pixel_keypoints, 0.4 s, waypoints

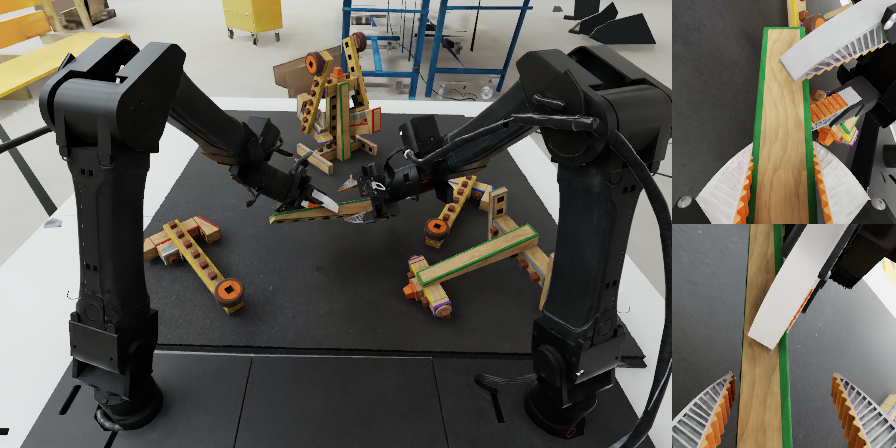R 29 -44 739, -81 26 53, -22 -96 15, 59. L -19 -30 730, 86 41 32, 44 -25 -86, 31. Camera 557, 1 -77 -64

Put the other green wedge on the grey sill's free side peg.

R591429460539491463530429466 L437434494495468499487477487
